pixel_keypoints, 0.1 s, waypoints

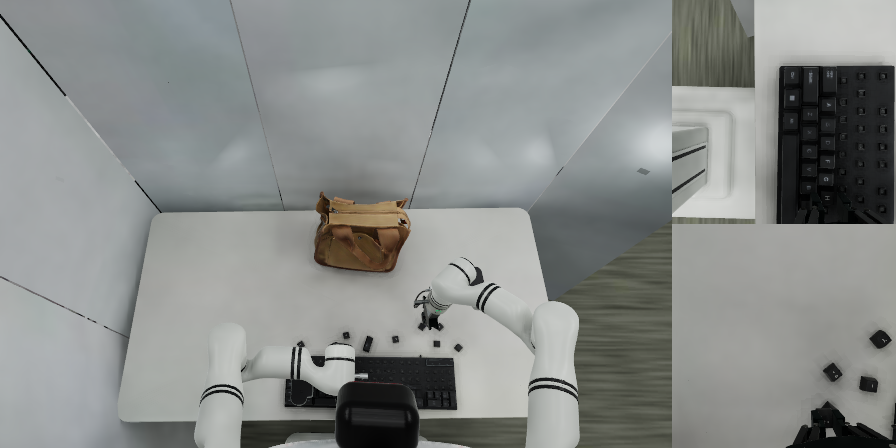R 242 251 1206, 0 44 90, 10 89 -44, 14. L 12 409 1141, 2 44 90, 1 -90 44, 20. Camera 1246, -1 -43 -90

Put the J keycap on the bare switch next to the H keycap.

R575651474567661474569672480 L494708505503705505502733502
